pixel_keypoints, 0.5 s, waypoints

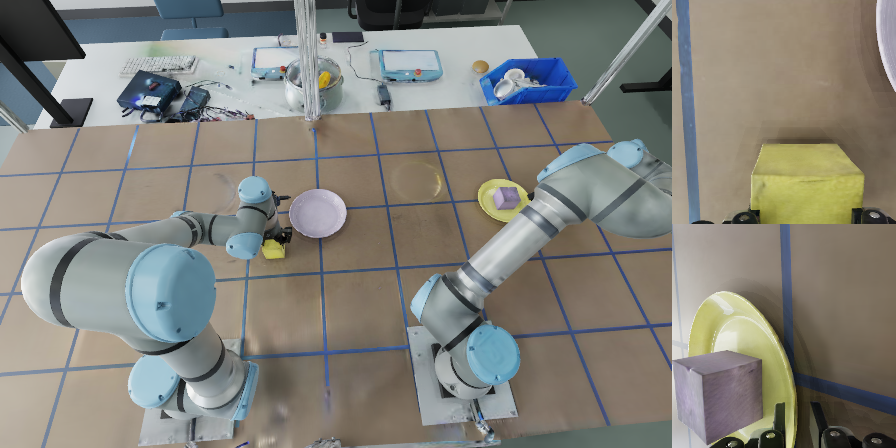R 690 -94 1217, -70 40 59, 71 31 63, 19. L -199 70 1108, 0 50 86, 100 -7 3, 51. Camera 1038, 0 -50 -87

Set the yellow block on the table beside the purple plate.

R730437503691459506694463500 L432506503443532502433534503
